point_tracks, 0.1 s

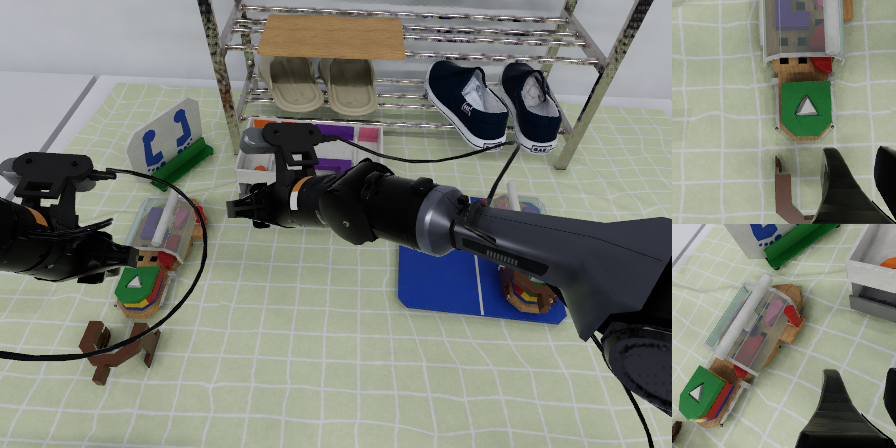R -101 -28 590, -56 0 83, 82 -12 56, 26. L -275 46 507, 2 25 97, 100 6 -3, 23. Camera 579, 2 -64 -77
0: (306.9, 199.2, 0.491)
1: (246.0, 205.0, 0.577)
2: (277.2, 201.8, 0.603)
10: (28.6, 241.1, 0.391)
11: (118.8, 264.3, 0.506)
12: (82.6, 261.9, 0.508)

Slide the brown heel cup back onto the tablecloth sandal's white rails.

0: (251.9, 205.6, 0.510)
1: (195.3, 205.2, 0.590)
2: (226.5, 212.7, 0.618)
10: (5.9, 328.8, 0.378)
11: (103.8, 330.7, 0.494)
12: (65.8, 328.4, 0.495)
